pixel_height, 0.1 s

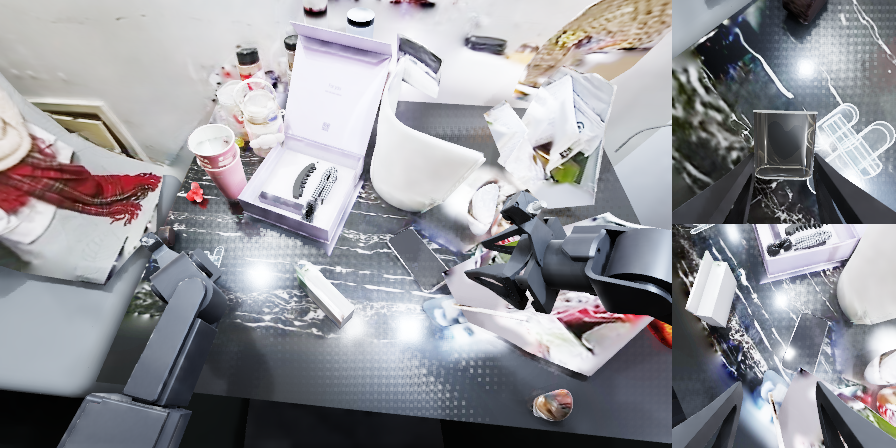R 211 397 170, -50 77 39, 61 -1 80, 56. L -295 596 207, -32 90 29, 67 0 74, 44. Base. Camera 614, 0 87 50, 100 0 0

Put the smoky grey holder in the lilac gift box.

R495265221501501501501 L193279017499500500494 B500500500
